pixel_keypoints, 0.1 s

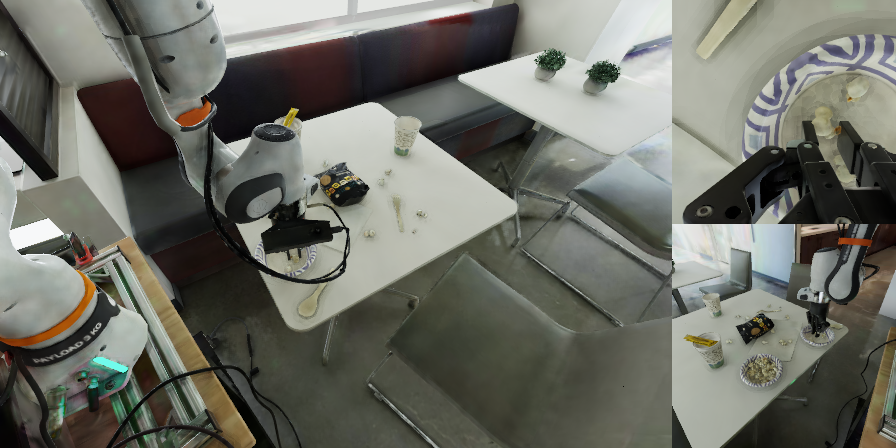R -106 74 758, -1 66 75, -97 19 -18, 23. Camera 646, 1 -66 -75

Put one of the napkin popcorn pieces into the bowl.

R453496499468541500448546498
